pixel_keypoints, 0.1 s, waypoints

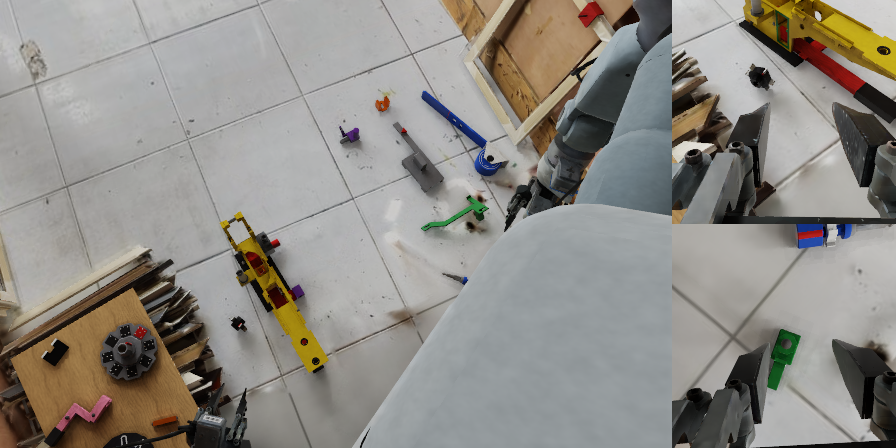R 379 17 1149, -18 63 75, -91 -39 11, 43. L -186 303 991, 17 -58 80, 98 20 -6, 40. Camera 1181, 0 -32 -95

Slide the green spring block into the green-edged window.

R716469524694529525674502530 L375838500412753500383743500
